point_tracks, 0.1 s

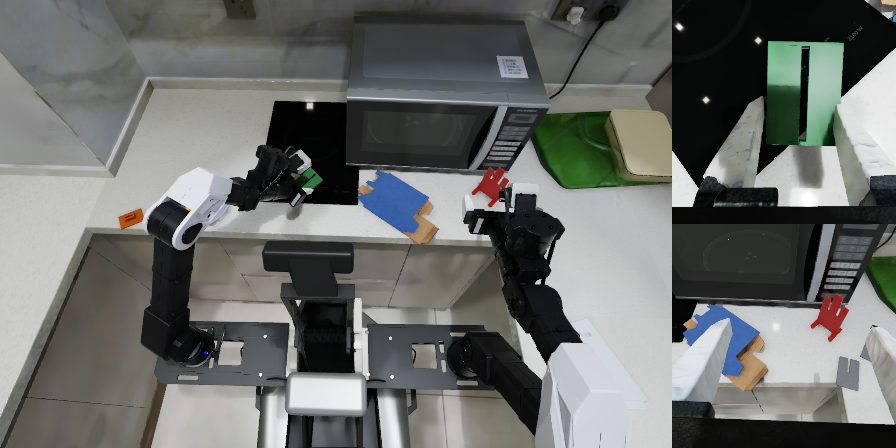R 319 -49 717, 10 -69 71, 100 7 -6, 101. L -94 -107 979, 48 -15 87, 66 71 -24, 50. Camera 888, -2 -49 -87
0: (509.6, 243.4, 0.631)
1: (463.9, 197.8, 0.721)
2: (525.4, 201.8, 0.713)
10: (274.6, 187.8, 0.875)
11: (310.1, 193.8, 0.971)
12: (293.8, 176.3, 0.988)

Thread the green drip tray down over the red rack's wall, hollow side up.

0: (505.9, 224.3, 0.644)
1: (459.8, 184.5, 0.737)
2: (519.2, 188.7, 0.732)
10: (273.7, 188.6, 0.863)
11: (310.0, 192.1, 0.956)
12: (297.3, 175.6, 0.968)
